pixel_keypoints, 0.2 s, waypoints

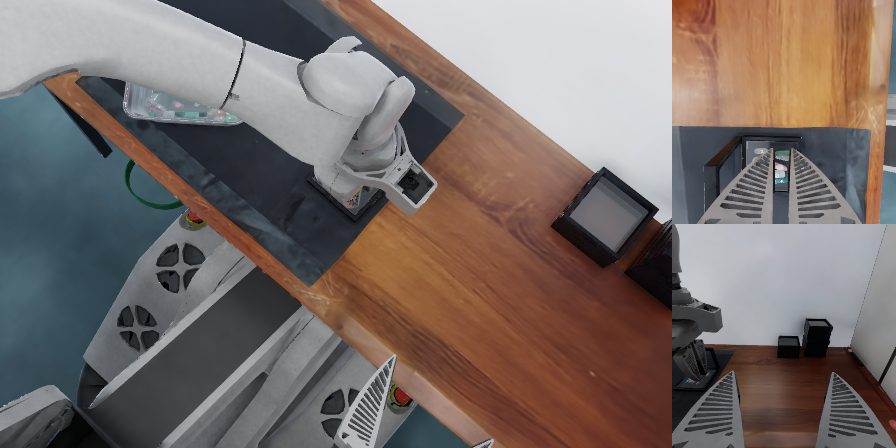R 105 192 884, 62 -57 54, 75 64 -19, 118. L 30 -43 1101, 1 24 97, -65 74 -17, 18. Camera 1097, 0 -25 -97

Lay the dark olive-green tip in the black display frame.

R531879500547704500652839500 L526412505514470504535435504
